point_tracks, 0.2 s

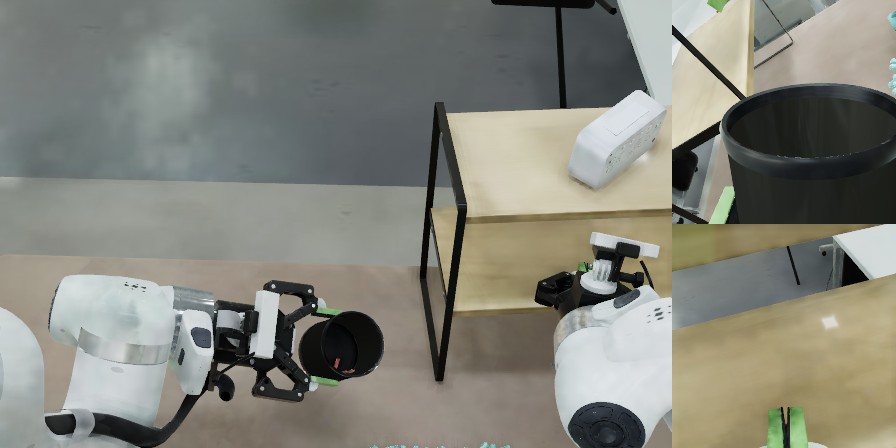R 323 64 1130, 20 -38 90, 98 15 -15, 4. L 3 157 1100, 93 18 31, -9 95 -28, 80. Camera 1075, 0 -70 -71
0: (591.2, 318.5, 1.022)
1: (575.8, 272.3, 1.132)
2: (595.0, 275.3, 1.128)
10: (246.7, 335.6, 1.062)
11: (335.0, 388.8, 1.086)
12: (341.9, 309.9, 1.114)

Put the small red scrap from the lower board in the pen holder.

0: (581.7, 308.9, 0.988)
1: (561.4, 268.2, 1.101)
2: (577.6, 270.1, 1.099)
10: (246.5, 335.7, 1.062)
11: (336.3, 372.7, 1.091)
12: (340.4, 325.5, 1.108)
